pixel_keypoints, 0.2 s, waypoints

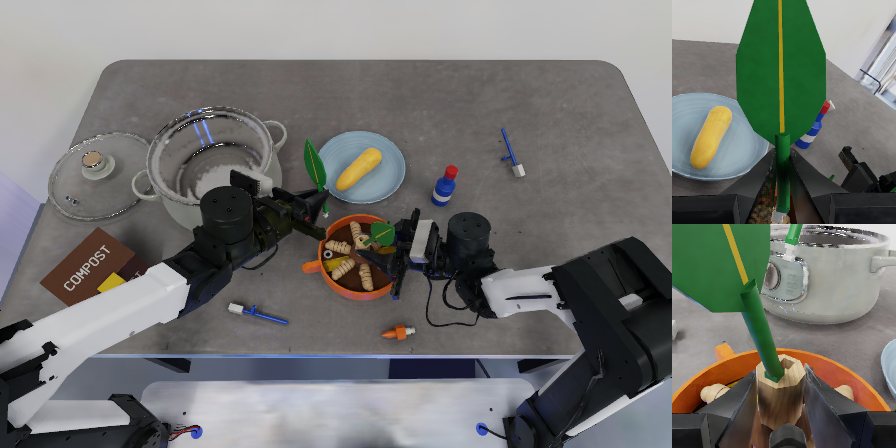R 49 37 712, -92 -16 35, 31 -84 45, 27. L -24 -47 644, 69 -47 55, 72 34 -61, 8. Camera 739, 0 -47 -88

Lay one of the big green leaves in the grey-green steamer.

R595550500526538509529524491 L408488488469451518460446509
